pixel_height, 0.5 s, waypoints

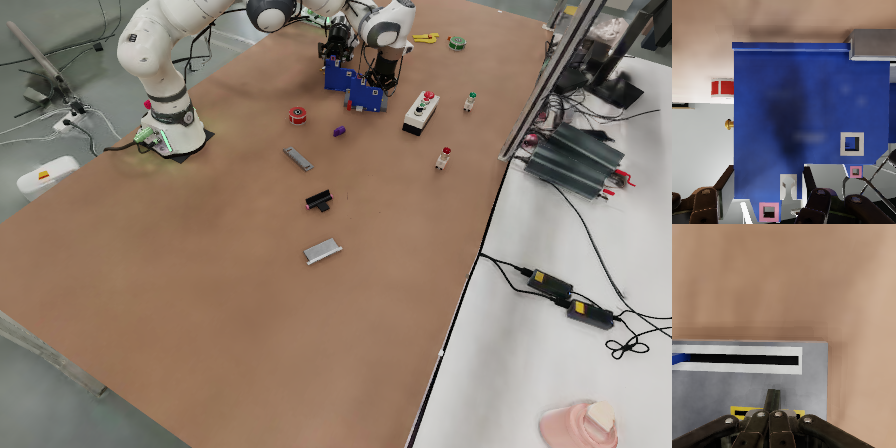R 212 830 1250, -8 99 9, 99 9 -10, 0. L 37 748 1307, -12 14 -98, 99 0 -12, 55. Camera 863, 5 80 60, 100 -6 0

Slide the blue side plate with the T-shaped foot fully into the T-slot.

R376096024499501501500 L334061117501499500511
